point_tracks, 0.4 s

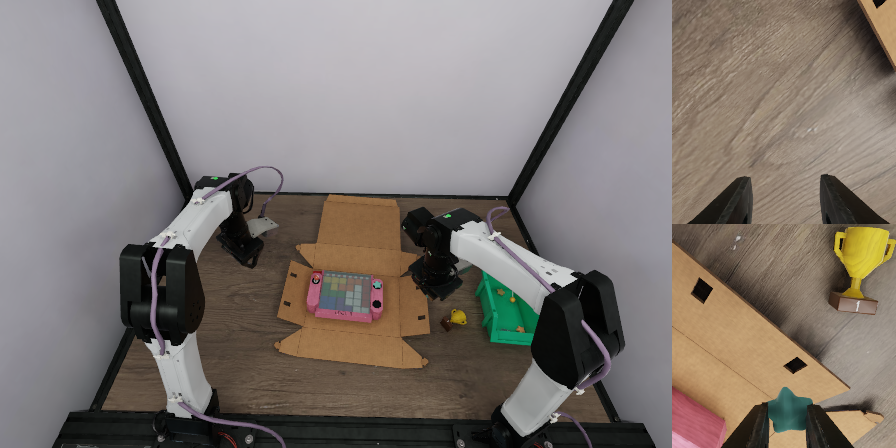R 225 167 783, 10 64 76, 59 58 -57, 16. L -223 93 832, 3 65 76, 76 48 -44, 30. Camera 804, 1 -68 -73
0: (437.0, 266.3, 0.692)
1: (424.8, 288.6, 0.793)
2: (436.1, 299.1, 0.772)
10: (235.4, 230.6, 0.741)
11: (254.4, 265.9, 0.821)
12: (241.8, 255.5, 0.843)

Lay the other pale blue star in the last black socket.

0: (406.4, 264.6, 0.690)
1: (396.8, 286.3, 0.792)
2: (407.7, 294.7, 0.776)
10: (235.5, 230.6, 0.742)
11: (254.5, 266.0, 0.821)
12: (241.8, 255.6, 0.844)
